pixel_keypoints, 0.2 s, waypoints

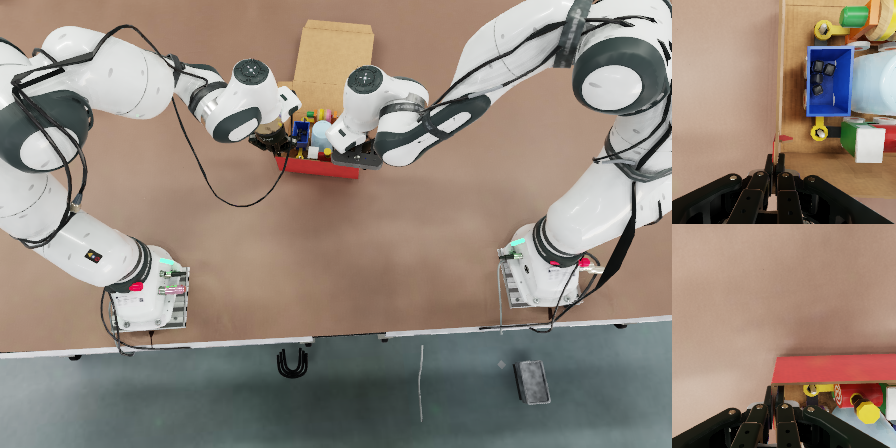R 64 -176 1169, 1 31 95, -99 -12 5, 6. L -163 -198 1179, 2 30 95, 99 11 -5, 6. Camera 1139, -1 -31 -95

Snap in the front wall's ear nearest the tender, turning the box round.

R525373500527407500520406500 L436359501445392501439391500
